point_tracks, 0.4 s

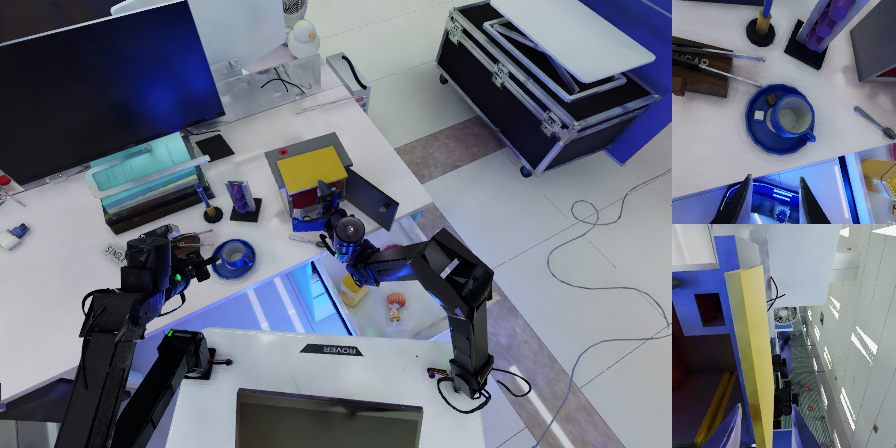R -35 -89 856, -35 -82 45, 8 -50 -86, 28. L -296 87 740, 4 -17 98, 92 -37 -10, 28. Camera 873, 2 -50 -87
0: (339.1, 228.4, 0.802)
1: (321.2, 193.6, 0.877)
2: (322.1, 181.9, 0.835)
10: (167.2, 284.1, 0.622)
11: (206.4, 260.9, 0.737)
12: (186.5, 268.9, 0.742)

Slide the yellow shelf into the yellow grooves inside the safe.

0: (335.4, 221.7, 0.817)
1: (318.1, 185.4, 0.881)
2: (317.9, 180.6, 0.863)
10: (167.2, 284.2, 0.622)
11: (206.5, 260.8, 0.737)
12: (186.3, 269.0, 0.742)
